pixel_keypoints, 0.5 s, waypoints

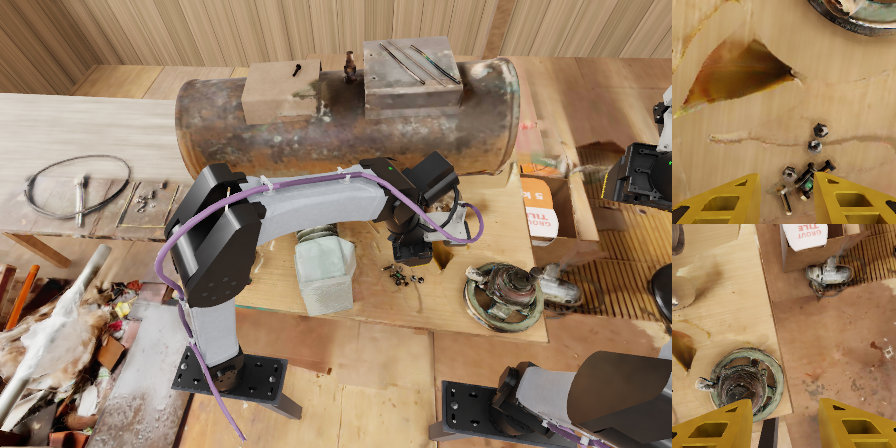R 404 -41 469, 22 15 96, 94 24 -25, 29. L 163 52 678, 40 45 80, 3 87 -50, 22. Camera 694, -7 -55 -83

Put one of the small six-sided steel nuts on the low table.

R860415499776450498814460501 L569515530583572522581540527
